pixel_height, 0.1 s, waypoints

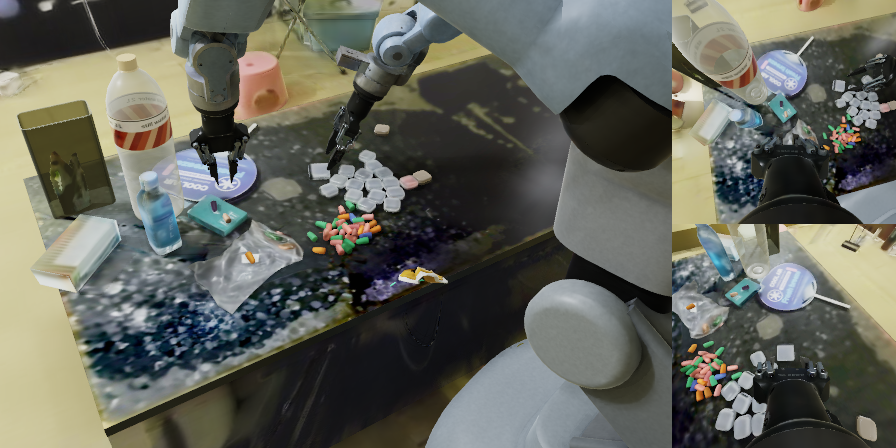R -9 724 1103, -44 90 -3, -7 0 100, 61. L -188 604 853, -7 97 23, 96 0 27, 21. Camera 762, 1 64 77, 100 -1 0

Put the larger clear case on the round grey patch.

R329158039500500500501 L225178162501500500501
